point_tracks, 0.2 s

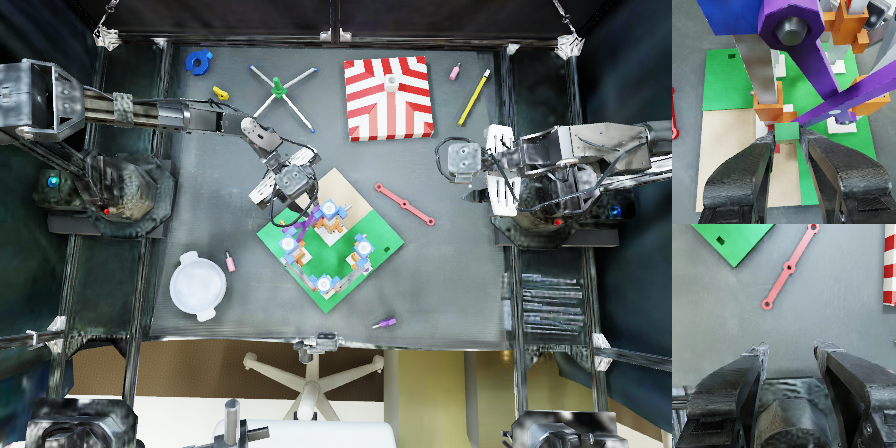R 246 -71 749, -33 15 93, 3 -98 17, 33. L -53 -32 821, 50 66 56, -75 65 -11, 17. Camera 935, 0 -18 -98
0: (514.0, 167.9, 0.637)
1: (467.0, 199.9, 0.744)
2: (466.1, 172.5, 0.753)
10: (276.7, 165.4, 0.754)
11: (303.5, 214.6, 0.819)
12: (317.2, 202.9, 0.823)

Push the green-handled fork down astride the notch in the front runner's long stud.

0: (514.1, 168.0, 0.637)
1: (467.1, 200.2, 0.744)
2: (466.2, 172.5, 0.753)
10: (275.1, 166.3, 0.754)
11: (305.2, 212.8, 0.820)
12: (312.5, 206.5, 0.822)
